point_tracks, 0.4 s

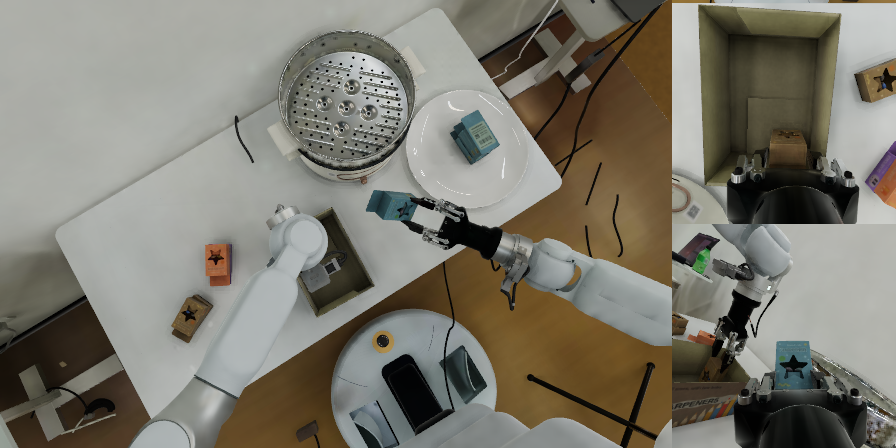R 146 -30 854, -92 -38 12, 30 -86 -41, 46. L -82 45 983, -5 4 100, -88 47 -6, 55. Camera 1059, -1 -13 -99
0: (462.5, 231.7, 0.839)
1: (401.1, 223.3, 0.867)
2: (413.0, 195.2, 0.840)
10: (299.2, 243.5, 0.863)
11: (287.4, 250.6, 0.981)
12: (315.2, 235.6, 0.985)

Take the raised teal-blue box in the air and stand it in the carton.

0: (462.5, 231.6, 0.839)
1: (401.4, 222.6, 0.867)
2: (412.7, 195.9, 0.841)
10: (295.8, 240.0, 0.803)
11: (287.5, 248.6, 0.923)
12: (315.9, 231.5, 0.923)
